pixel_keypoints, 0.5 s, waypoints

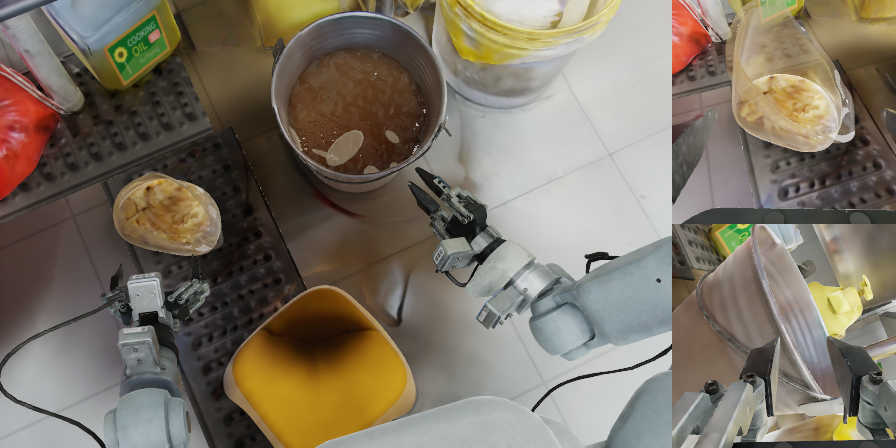R 122 -65 1243, -65 -69 31, 25 -59 -77, 33. L -260 52 1220, -12 -66 74, 99 -13 5, 101. Camera 1437, 0 -26 -97

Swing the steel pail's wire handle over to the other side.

R635523529577453527578433517
